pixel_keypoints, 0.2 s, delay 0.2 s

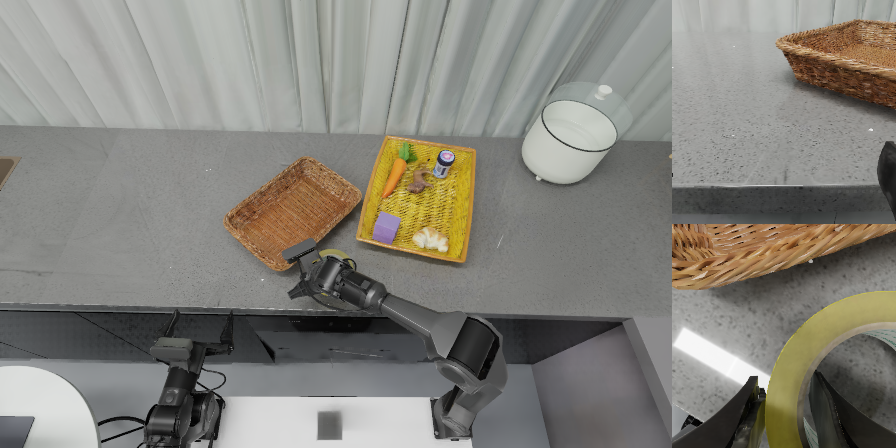R -48 133 878, -21 14 97, 87 -42 25, 21. L -299 210 820, 5 -74 67, 100 9 2, 116. Camera 874, 1 -53 -84

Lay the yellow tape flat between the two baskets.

R491587526479588526485583520
